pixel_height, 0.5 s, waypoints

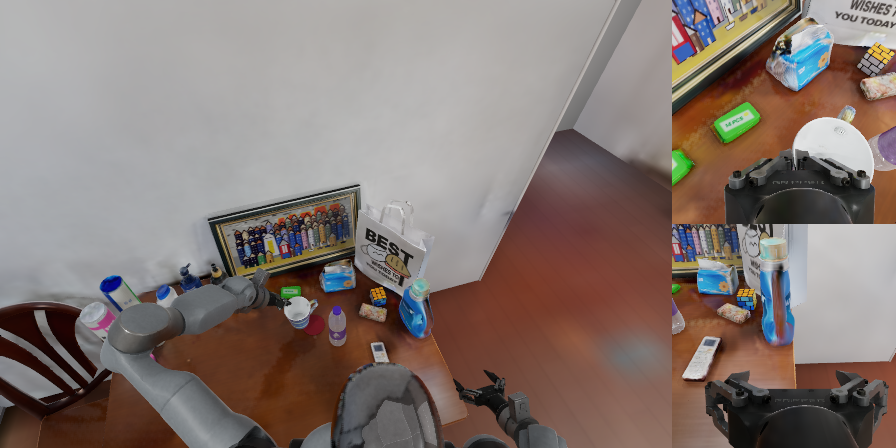R 390 1129 405, -23 57 79, 96 2 26, 102. L -192 1161 679, 40 84 37, 81 -14 -56, 5. Camera 1297, -1 73 68, 100 2 0

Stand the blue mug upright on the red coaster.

L302305109500492501495
